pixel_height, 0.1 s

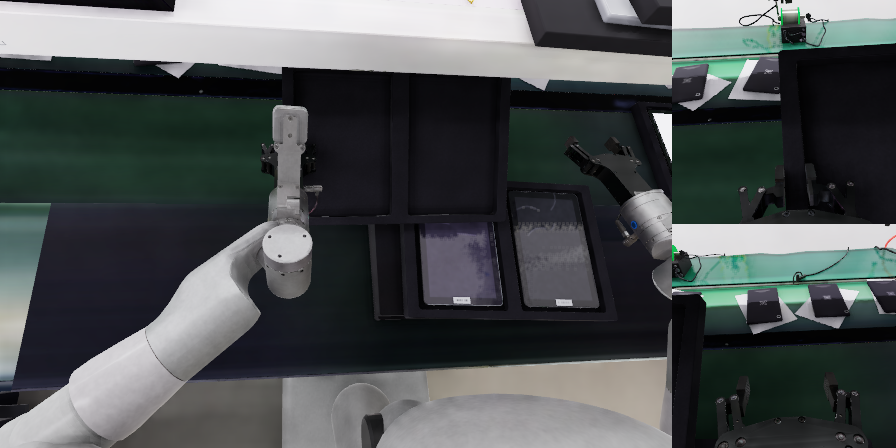R 503 489 339, -4 33 94, 100 1 5, 71. L -25 543 339, -5 39 92, 100 0 5, 19. Camera 753, 10 94 34, 99 -11 0

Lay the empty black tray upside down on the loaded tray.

R593145265500500500500 L306142216502500499481
